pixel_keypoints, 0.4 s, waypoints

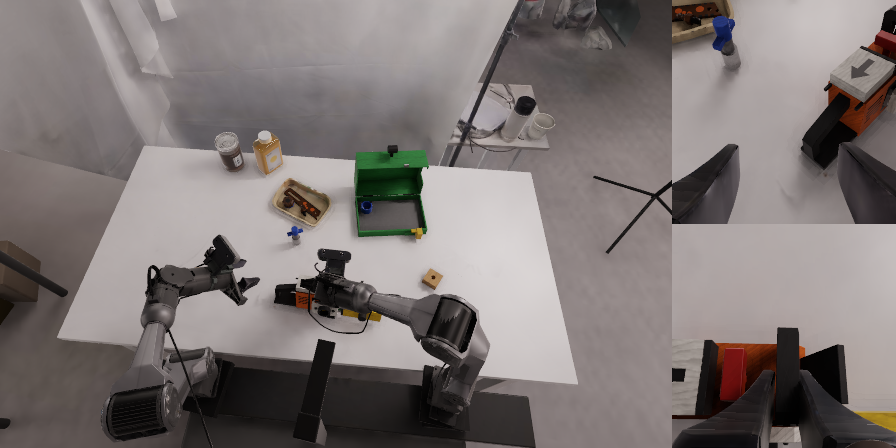R -2 168 1007, 6 16 99, 99 14 -8, 12. L -223 123 959, 56 -1 83, 61 68 -40, 55. Camera 1059, 1 -51 -86

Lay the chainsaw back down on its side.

R502544571499560557507563557 L373581500421591499404555502
